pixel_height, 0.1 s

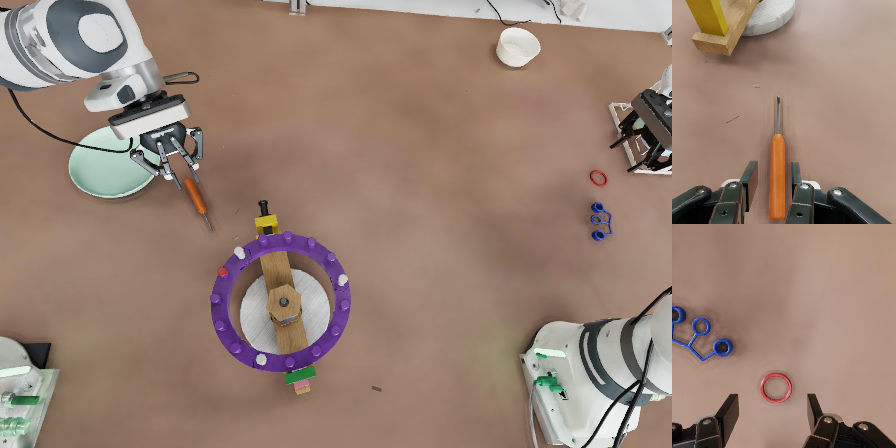R 727 600 449, 1 100 0, -33 0 94, 62. L -239 645 358, 28 82 -50, -87 0 -50, 32. Camera 706, 10 92 39, 99 -10 0

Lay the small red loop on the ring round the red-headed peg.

R619164066500503502499 L186180061500499500501
